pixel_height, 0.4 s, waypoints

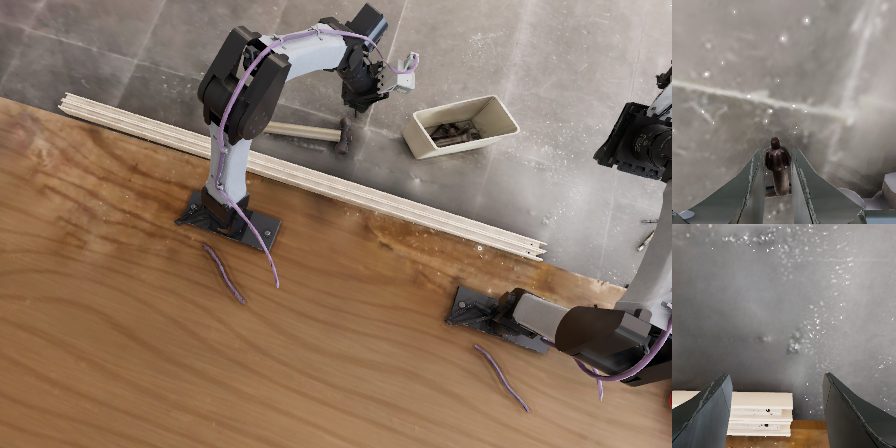R 480 691 269, 16 84 52, 96 0 -29, 42. L 65 906 475, 47 88 -9, -7 -6 -100, 12. Camera 920, 0 98 21, 100 0 0

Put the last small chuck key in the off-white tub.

R613156229500500500499 L409075178511459485488
